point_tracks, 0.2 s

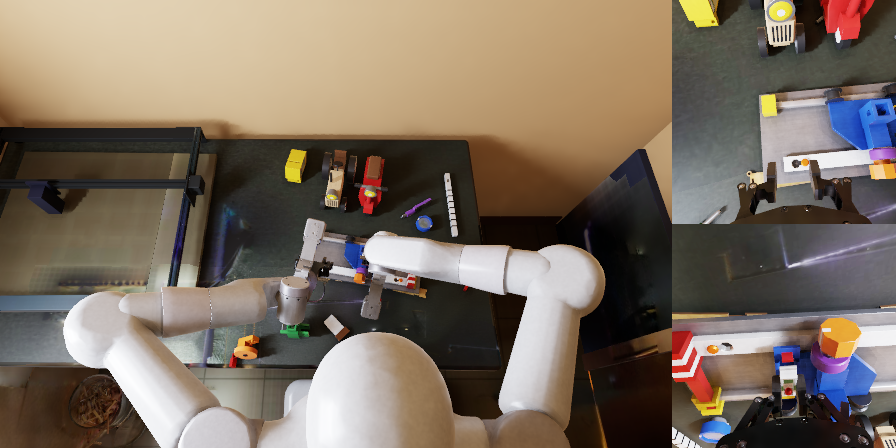R 114 111 1196, 4 19 98, -99 -15 7, 13. L -51 95 1146, 14 -25 96, 98 19 -10, 31. Camera 1191, 0 -42 -91
0: (380.6, 260.1, 1.078)
1: (384.1, 265.8, 1.194)
2: (371.9, 263.8, 1.197)
10: (306.9, 277.3, 1.031)
11: (326.1, 262.5, 1.144)
12: (306.9, 258.6, 1.149)

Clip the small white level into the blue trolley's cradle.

0: (380.6, 259.8, 1.083)
1: (382.0, 264.3, 1.201)
2: (374.7, 263.1, 1.202)
10: (306.9, 277.3, 1.032)
11: (326.2, 262.6, 1.144)
12: (306.9, 258.6, 1.149)
